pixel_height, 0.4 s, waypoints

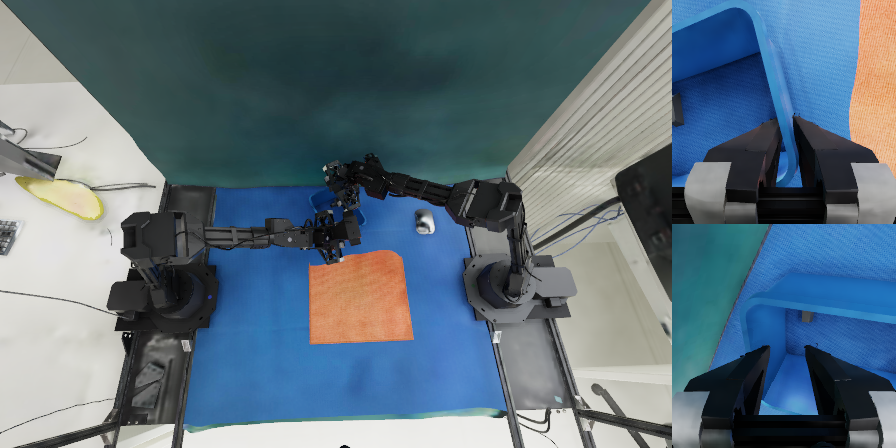R -15 855 471, -24 94 23, 44 32 -84, 27. L 2 882 336, 45 83 33, 23 25 -94, 6. Camera 944, -2 92 40, 100 2 0

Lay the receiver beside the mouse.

R335197082500499498501 L341237062500500500494
